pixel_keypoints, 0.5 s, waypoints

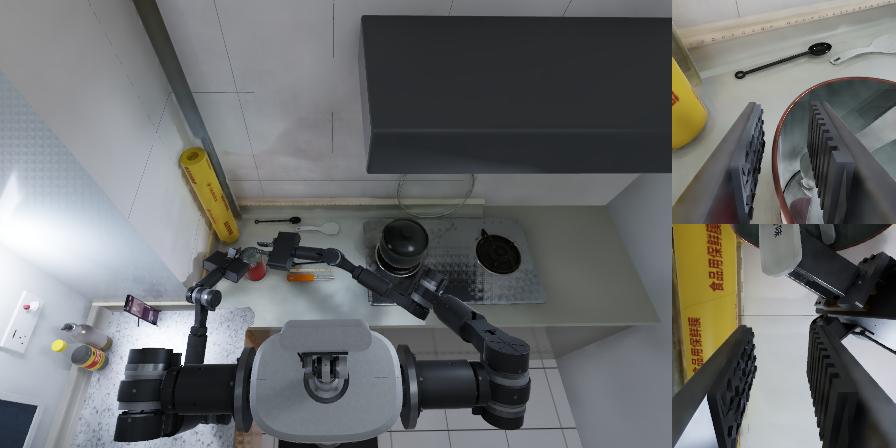R -285 90 1395, -94 -8 32, -24 82 -52, 23. L -366 110 1459, 35 -44 83, 91 35 -21, 21. Camera 1444, 2 -52 -85

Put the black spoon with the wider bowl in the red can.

R453541501426530499423541504 L381568444407547445393538449
